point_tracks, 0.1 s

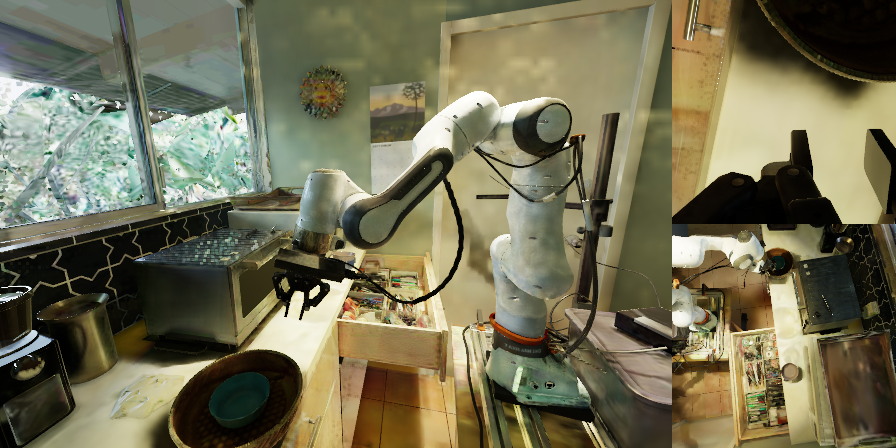R -100 212 645, -24 95 21, -97 -24 -5, 31. Camera 495, -4 -98 -21
0: (305.4, 266.9, 0.619)
1: (304.9, 315.0, 0.646)
2: (283.9, 310.3, 0.643)

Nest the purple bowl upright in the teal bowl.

0: (325.5, 252.7, 0.707)
1: (324.7, 295.7, 0.733)
2: (306.3, 291.2, 0.733)
